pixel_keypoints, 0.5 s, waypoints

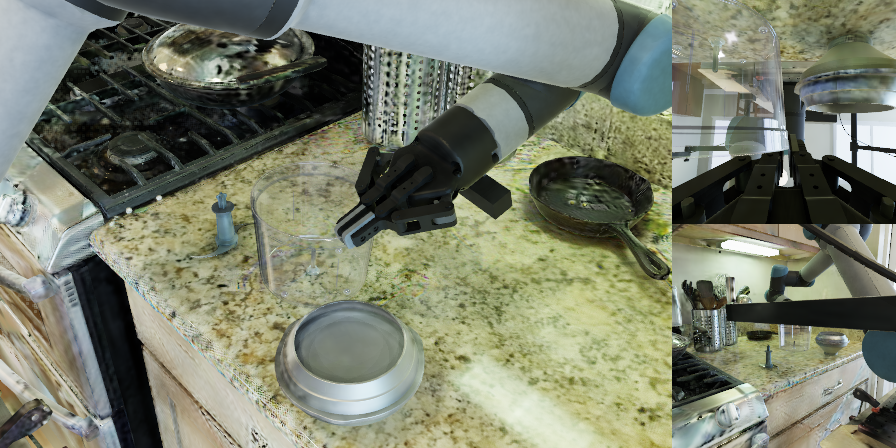R 20 3 688, -77 60 -21, 58 52 -63, 5. Camera 552, 0 -80 -60

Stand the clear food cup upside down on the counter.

R638367433537466409550492433
